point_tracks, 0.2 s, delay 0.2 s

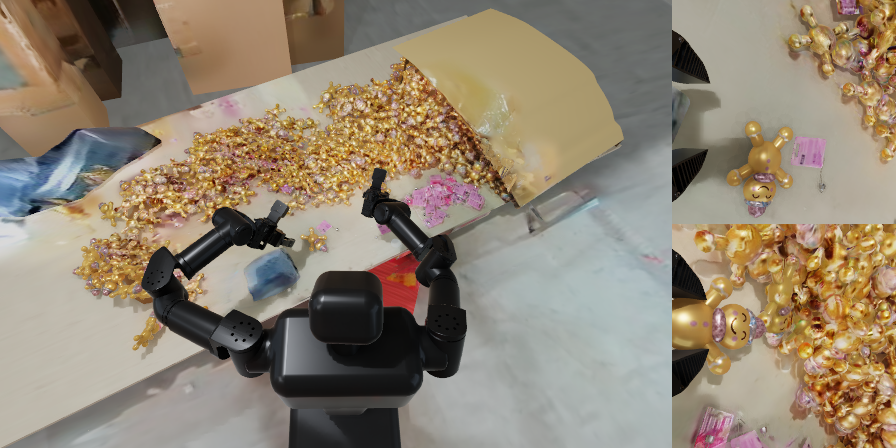R 179 -129 1553, 21 -24 95, 96 26 -15, 41. L -192 53 1416, 28 11 95, 81 51 -30, 55. Camera 1346, -1 -50 -87
0: (375.4, 198.4, 1.439)
1: (371.5, 191.5, 1.557)
2: (385.7, 195.1, 1.548)
10: (272.0, 235.2, 1.302)
11: (293.6, 242.9, 1.405)
12: (278.6, 232.8, 1.427)

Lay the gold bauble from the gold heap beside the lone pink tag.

0: (374.8, 200.1, 1.436)
1: (371.7, 193.6, 1.553)
2: (383.3, 196.3, 1.546)
10: (272.0, 235.1, 1.302)
11: (293.7, 242.9, 1.405)
12: (278.6, 232.7, 1.427)
